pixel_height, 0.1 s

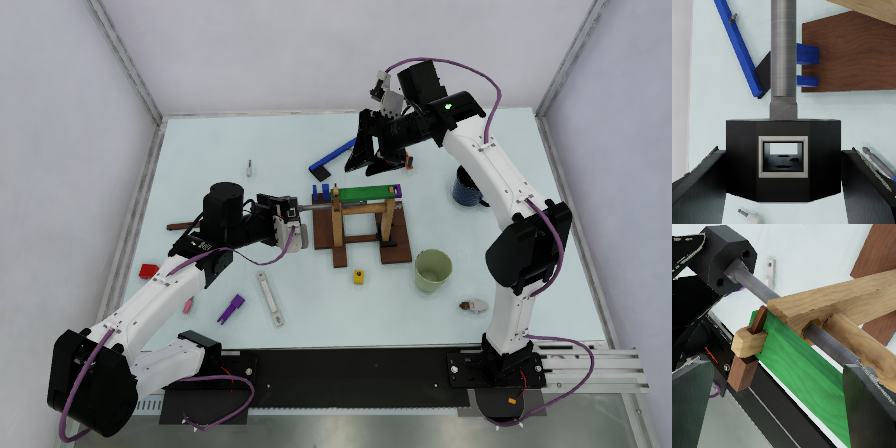R 30 700 540, -74 65 19, 67 66 33, 59. L -122 778 482, 73 43 53, 6 74 -67, 50. Camera 961, -2 87 50, 100 3 0

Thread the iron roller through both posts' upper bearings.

R360166262500500500501 L296210183498498500458
